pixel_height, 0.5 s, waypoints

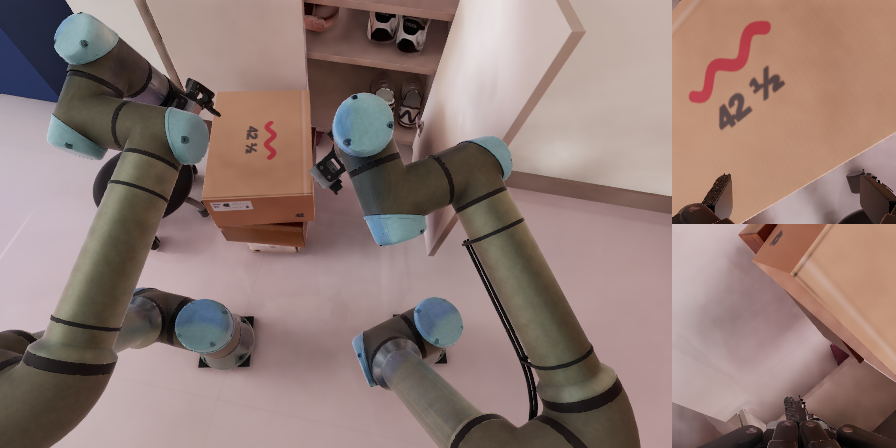R 45 590 474, 0 86 52, -66 -39 65, 0. L -282 614 567, 25 92 30, -48 38 -79, 88. Camera 1041, 2 88 48, 100 -2 0

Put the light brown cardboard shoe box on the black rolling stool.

R326131435468541542500 L192130420489459469500
